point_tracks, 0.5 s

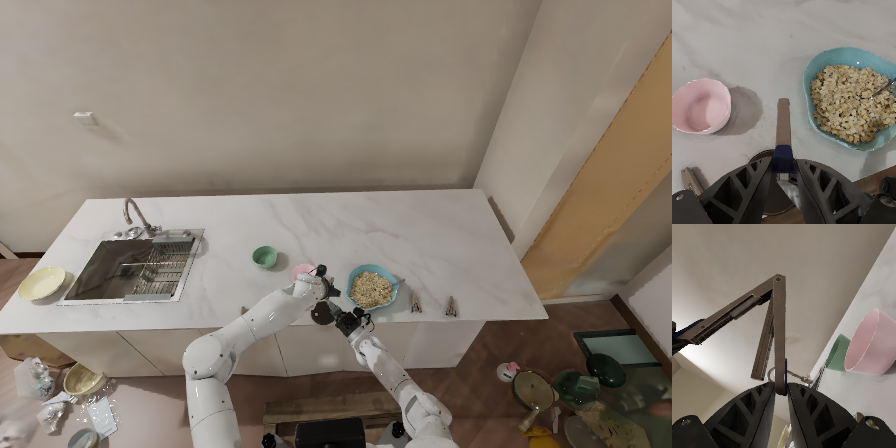R -32 302 1270, -65 -68 34, 14 33 93, 7. L -39 239 1208, 20 14 97, 95 21 -23, 16. Camera 1250, -2 -69 -72
0: (348.2, 324.4, 1.229)
1: (327.3, 300.2, 1.257)
2: (328.5, 301.0, 1.283)
10: (317.4, 289.7, 1.091)
11: (330.2, 289.1, 1.203)
12: (321.2, 286.6, 1.212)

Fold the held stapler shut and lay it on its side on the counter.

0: (348.2, 324.3, 1.229)
1: (327.5, 300.3, 1.261)
2: (328.3, 300.9, 1.280)
10: (317.1, 296.9, 1.110)
11: (328.3, 297.2, 1.222)
12: (321.2, 295.2, 1.229)
